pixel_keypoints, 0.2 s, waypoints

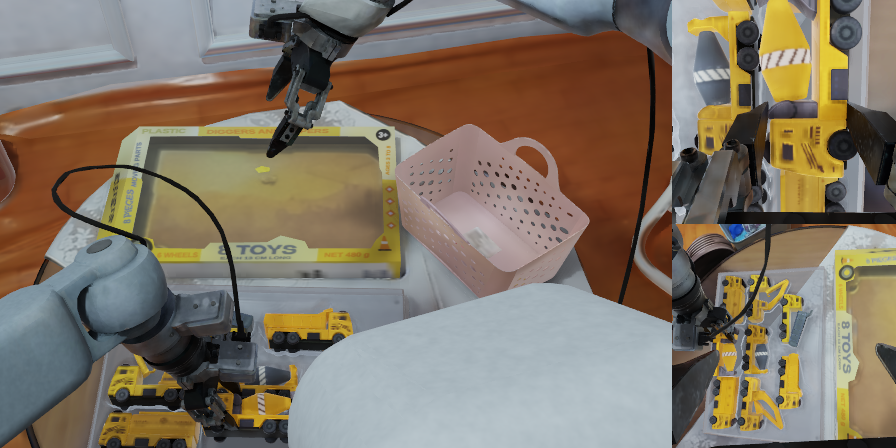R -76 -109 903, -50 63 60, -7 -72 70, 100. L -129 238 1030, 31 59 75, -1 79 -62, 47. Camera 1043, 0 -62 -79

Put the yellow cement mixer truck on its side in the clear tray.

R484235500434410498433307502 L359722508399796521400772494
